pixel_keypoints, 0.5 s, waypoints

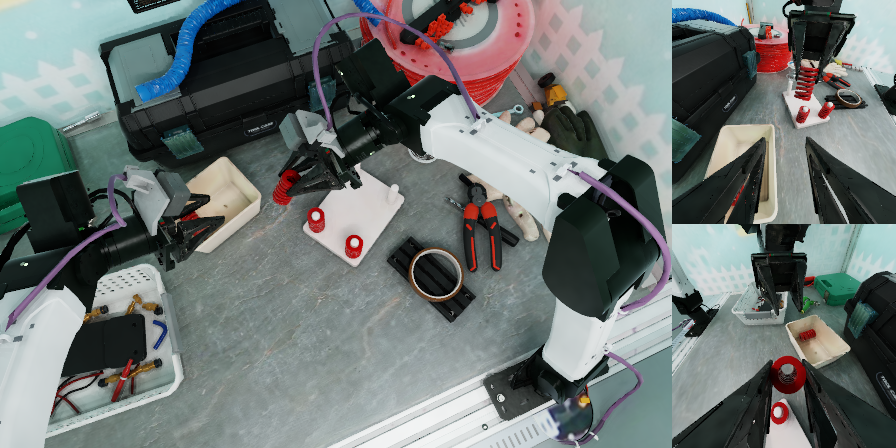R -66 -61 627, -84 48 26, -38 -85 36, 30. L -183 -18 622, 75 -33 57, 59 72 -37, 41. Camera 753, 0 -32 -95

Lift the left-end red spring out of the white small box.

R630365491568426587564409564 L300527463381482520344469518
